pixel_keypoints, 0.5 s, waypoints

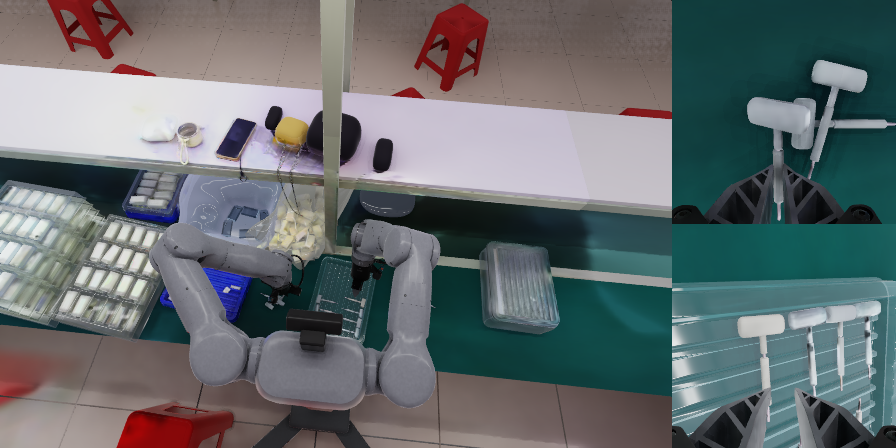R 72 252 1322, -14 86 50, -26 46 -85, 13. L -189 250 1340, -2 48 88, -94 -31 14, 5. Camera 1334, 1 -48 -88

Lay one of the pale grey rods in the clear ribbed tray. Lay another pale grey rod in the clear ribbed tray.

R526559491521596488520602495 L445582486447598487450599488
